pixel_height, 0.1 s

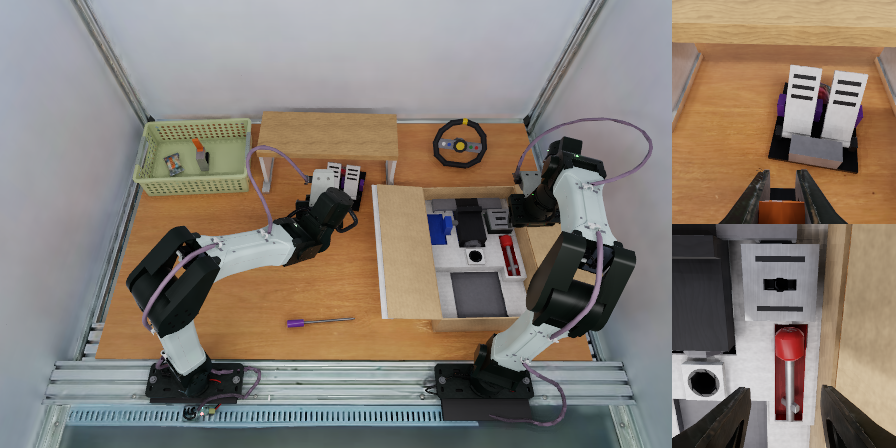R 411 827 484, -1 99 16, 100 1 2, 38. L -36 822 551, 3 50 86, 100 -1 -3, 16. Camera 961, 0 86 50, 100 0 0

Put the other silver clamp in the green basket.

R519223134500500500501 L310193154499501501484
